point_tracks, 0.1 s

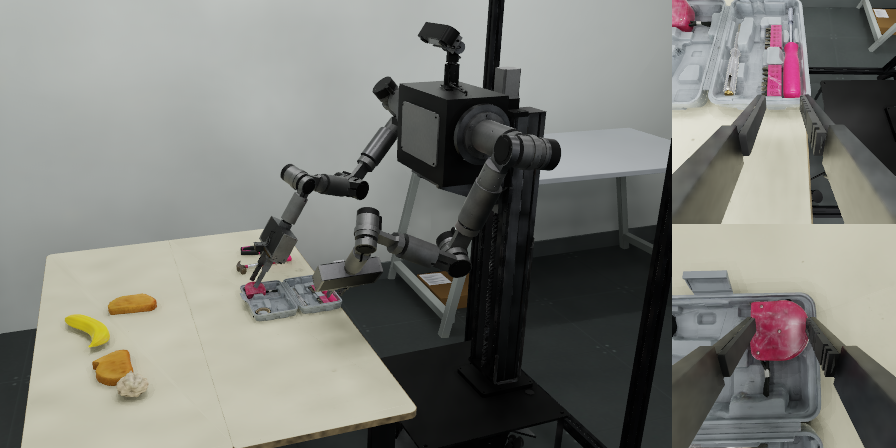R -228 158 1971, -48 86 14, -31 -32 89, 42. L -2 184 1854, -23 44 87, 94 -12 31, 28. Camera 872, 0 -94 -34
0: (275.4, 243.5, 1.953)
1: (257.8, 284.2, 1.943)
2: (253.3, 275.6, 1.998)
10: (346.0, 276.4, 1.750)
11: (343.7, 291.7, 1.862)
12: (326.6, 294.5, 1.847)

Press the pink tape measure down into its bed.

0: (273.2, 242.7, 1.950)
1: (256.4, 282.6, 1.952)
2: (253.5, 277.0, 1.988)
10: (346.1, 276.4, 1.750)
11: (343.7, 291.7, 1.862)
12: (326.6, 294.5, 1.847)
